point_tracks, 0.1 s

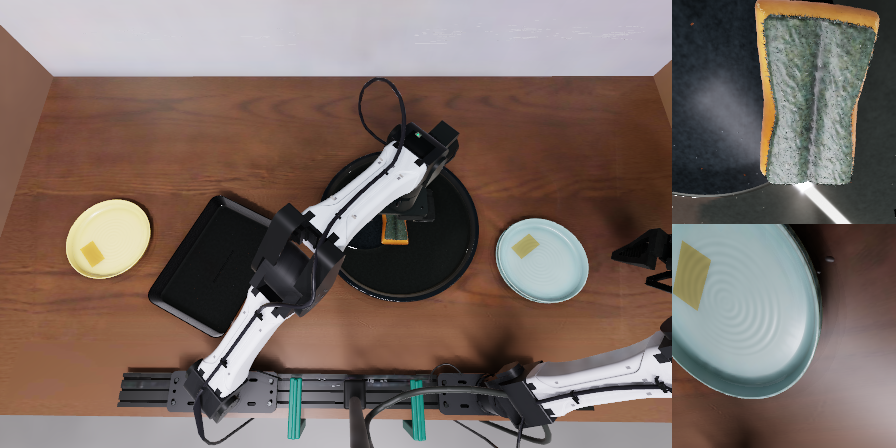R 540 79 664, -36 16 92, 83 51 23, 90. L 118 -16 766, -1 37 93, 100 3 0, 90. Camera 797, -1 -34 -94
0: (724.9, 263.9, 0.554)
1: (616.5, 253.2, 0.652)
2: (655.7, 282.5, 0.677)
10: (403.3, 189.8, 0.654)
11: (419.2, 216.8, 0.766)
12: (366.4, 215.4, 0.766)

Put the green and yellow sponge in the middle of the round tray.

0: (724.9, 263.9, 0.554)
1: (616.3, 253.0, 0.652)
2: (655.9, 282.6, 0.677)
10: (402.4, 185.7, 0.635)
11: (420.0, 212.4, 0.747)
12: (365.2, 211.3, 0.749)
